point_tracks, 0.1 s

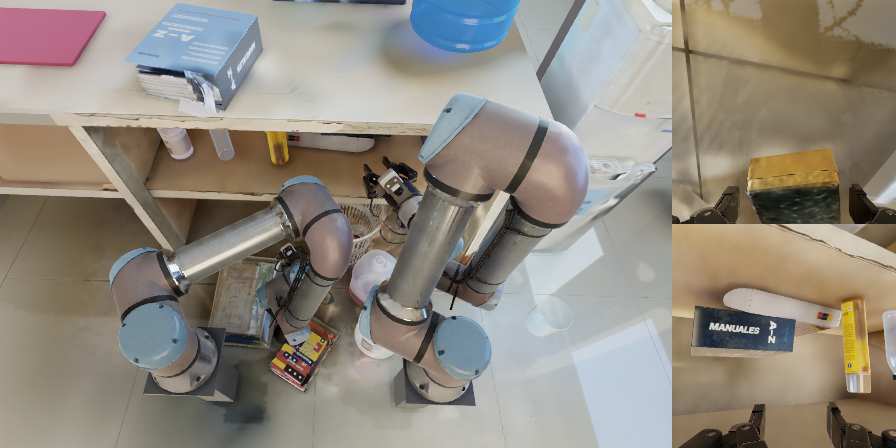R 104 -154 988, -42 -67 61, -90 35 -24, 52. L -139 150 1484, -11 -4 99, -99 13 -10, 87. Camera 1362, 2 -53 -85
0: (399.9, 193.5, 0.915)
1: (387.7, 160.8, 0.996)
2: (363.6, 169.5, 0.979)
10: (301.3, 266.9, 1.364)
11: (287.1, 264.1, 1.478)
12: (314.3, 260.2, 1.489)

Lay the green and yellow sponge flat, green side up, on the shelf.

0: (399.9, 193.5, 0.914)
1: (387.7, 160.8, 0.996)
2: (363.6, 169.4, 0.979)
10: (301.2, 267.5, 1.374)
11: (286.8, 264.7, 1.487)
12: (313.9, 260.7, 1.499)
